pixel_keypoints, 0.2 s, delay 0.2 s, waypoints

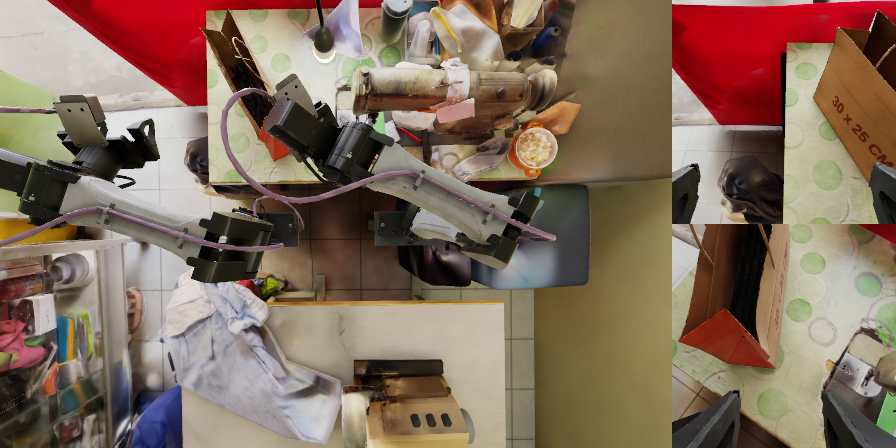R -73 -212 566, -34 -56 76, 83 -56 -4, 42. L -409 -191 530, -3 -81 58, 100 -4 -1, 88. Camera 881, 0 1 -100

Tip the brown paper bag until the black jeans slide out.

R446376545425357534447336535 L253449484306364451239362425
